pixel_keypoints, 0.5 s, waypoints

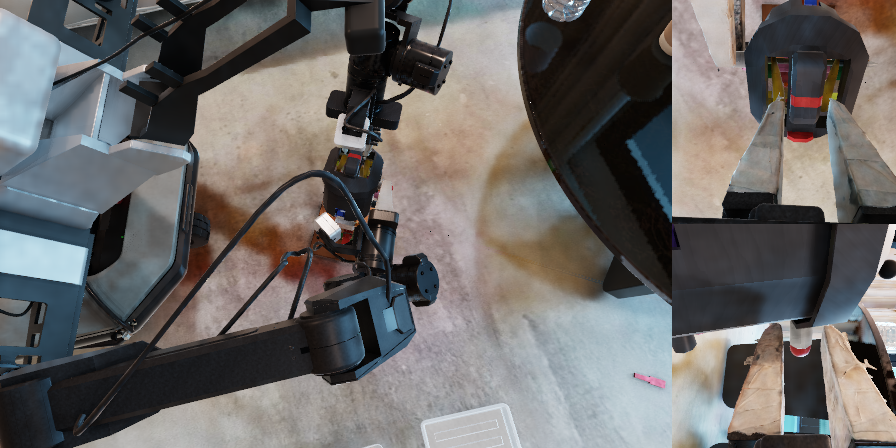R 86 -58 788, 15 -90 41, 2 -41 -91, 21. L 34 -127 741, -8 62 78, -97 -22 8, 29. Camera 987, 0 -33 -94

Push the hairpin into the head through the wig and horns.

R538568487546477485547463491 L530289500507380500533388500
